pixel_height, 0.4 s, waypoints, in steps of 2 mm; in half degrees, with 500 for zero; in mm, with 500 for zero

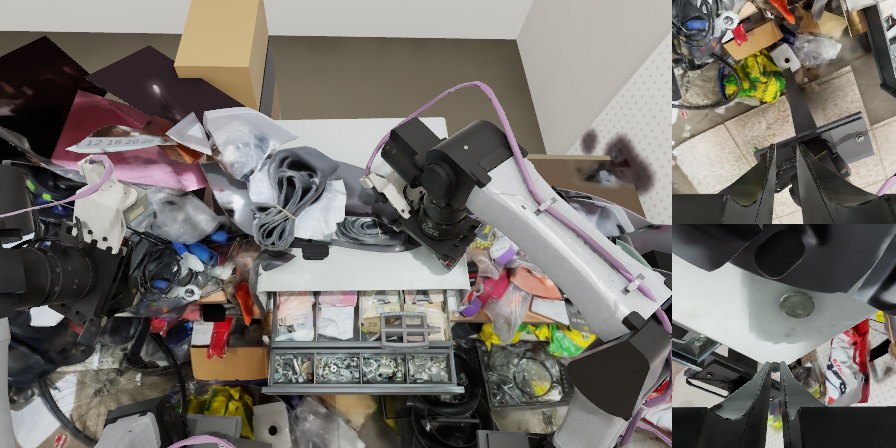R 176 616 265, 5 100 6, 70 -8 71, 6. L -268 530 181, 22 88 42, 91 -3 -42, 14. Camera 1953, 1 88 47, 100 -1 0

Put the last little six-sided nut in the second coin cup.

R445260671499500500494 L123294711500500500499
